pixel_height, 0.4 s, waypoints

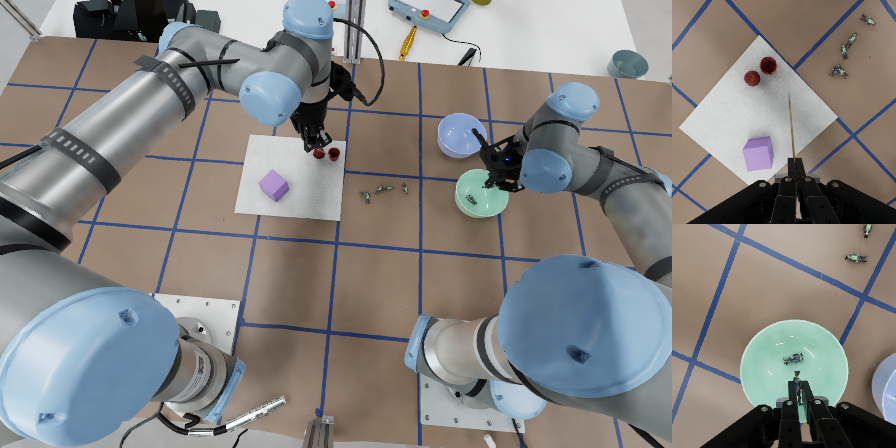R 428 753 387, 0 100 -1, -36 1 93, 9. L -56 641 425, -6 100 -6, 66 0 -76, 2. Camera 883, 1 94 33, 100 -1 0

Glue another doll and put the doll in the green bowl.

R485189094501471500492 L309146242500500500498
